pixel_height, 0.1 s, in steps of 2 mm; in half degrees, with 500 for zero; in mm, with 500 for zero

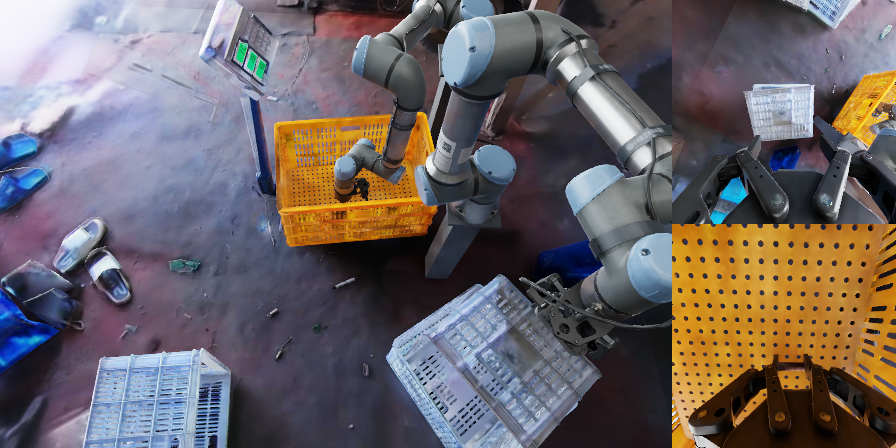R 34 1589 882, 0 100 0, 14 0 -99, 40. L 402 793 193, 0 100 0, -54 0 84, 88. Camera 1749, 0 89 45, 100 0 0

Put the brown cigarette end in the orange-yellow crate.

R343209078500500500489 L553326478500500500500
